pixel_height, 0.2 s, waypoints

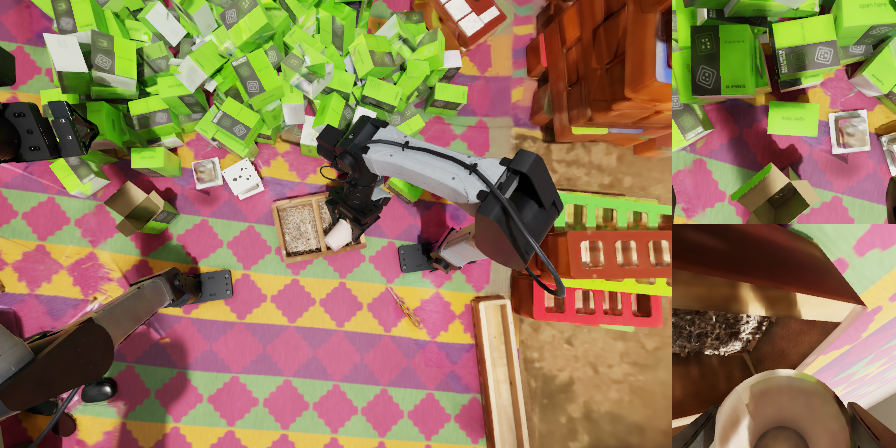R 70 633 48, -13 76 -64, 67 -41 -62, 56. L -384 428 172, -6 90 42, 99 0 14, 98. Camera 720, 7 99 9, 100 -7 0

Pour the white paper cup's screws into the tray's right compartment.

R341223104531484493498 L053133292
